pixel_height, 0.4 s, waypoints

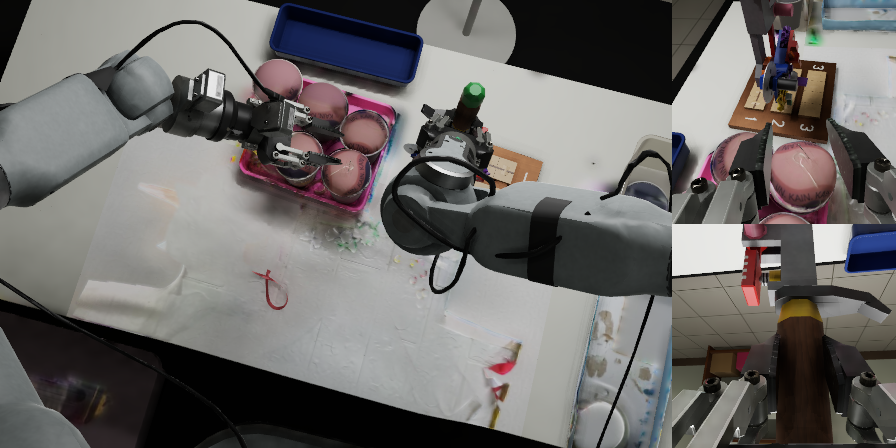R 171 1042 385, 25 73 64, -93 -1 36, 28. L 0 1115 366, 84 54 -7, -8 0 -100, 35. Camera 1317, 0 97 22, 100 0 0

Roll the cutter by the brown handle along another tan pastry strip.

R465113279501500500472 L336148202500500500501
